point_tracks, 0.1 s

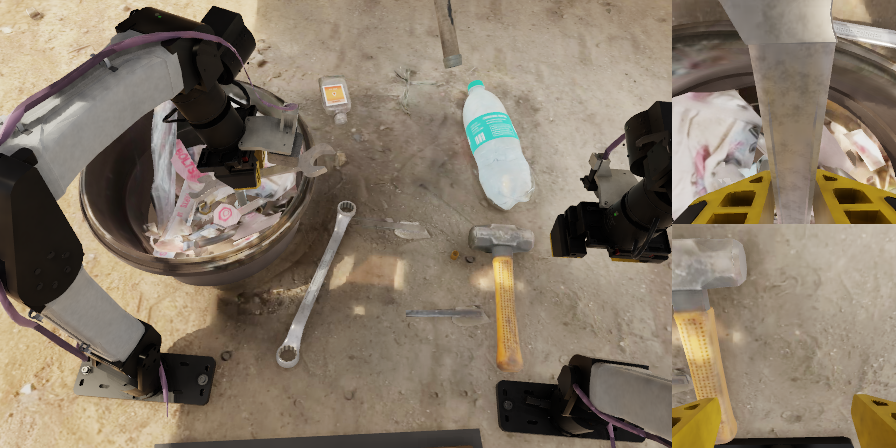R 359 39 663, 1 41 91, 100 7 -4, 68. L -119 -73 692, 29 50 82, -11 86 -49, 18. Camera 734, -1 -48 -88
0: (640.3, 215.2, 0.554)
1: (558.9, 249.7, 0.665)
2: (622.5, 254.1, 0.662)
10: (214.1, 118.6, 0.594)
11: (252.2, 185.1, 0.682)
12: (257.3, 164.2, 0.701)

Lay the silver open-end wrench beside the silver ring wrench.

0: (640.1, 215.1, 0.554)
1: (558.8, 249.8, 0.665)
2: (622.5, 254.1, 0.662)
10: (212.9, 115.3, 0.591)
11: (252.3, 176.5, 0.685)
12: (254.9, 165.3, 0.695)
